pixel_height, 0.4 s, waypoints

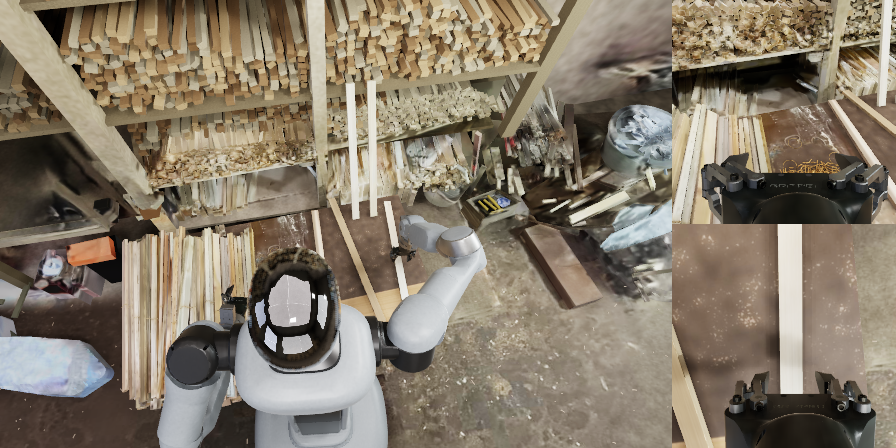R 278 1548 660, 0 100 -1, 100 0 8, 55. L -300 1330 473, 6 55 83, 100 -1 -7, 102. Camera 1597, 0 88 48, 100 0 0

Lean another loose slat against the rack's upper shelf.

R399263014500499499501
